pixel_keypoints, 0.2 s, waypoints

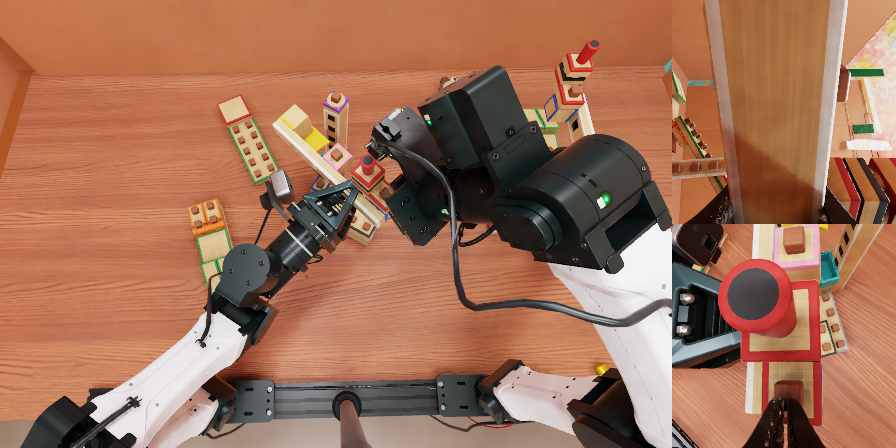R 74 -36 490, -39 -4 92, 72 -64 28, 0. L 25 -48 559, 71 -70 7, -15 -25 -96, 31. Camera 796, 0 -34 -94

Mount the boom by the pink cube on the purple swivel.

R620442500552457502563442502 L460539523518455565519462510
